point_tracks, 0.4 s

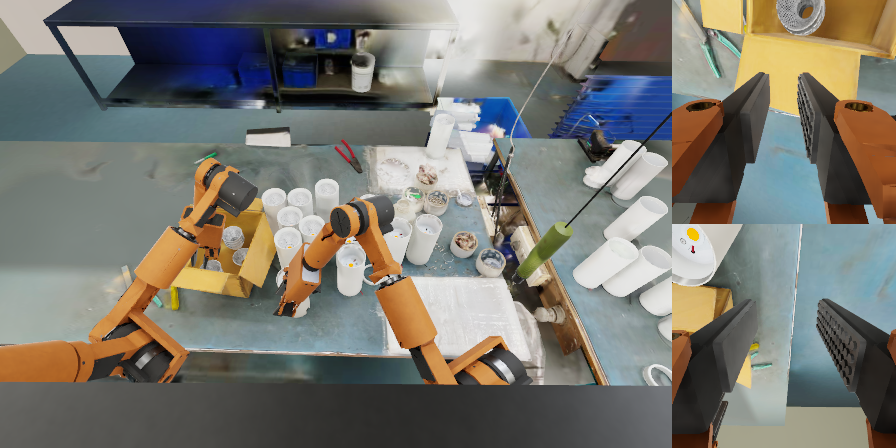R -125 175 718, -42 55 72, 0 79 -61, 40. L -344 94 809, -36 58 73, 93 23 28, 18. Base. Camera 943, 0 -61 -79
0: (298.5, 279.3, 0.632)
1: (281.7, 289.8, 0.737)
2: (278.8, 315.1, 0.700)
10: (202.5, 235.2, 0.721)
11: (207.9, 262.8, 0.814)
12: (191.9, 259.8, 0.803)
base: (0.000, 0.000, 0.000)

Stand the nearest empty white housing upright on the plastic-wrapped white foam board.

0: (298.5, 279.3, 0.632)
1: (281.8, 289.4, 0.738)
2: (278.7, 315.6, 0.699)
10: (202.4, 235.2, 0.721)
11: (208.1, 262.8, 0.814)
12: (191.6, 259.8, 0.803)
base: (0.017, -0.010, 0.000)
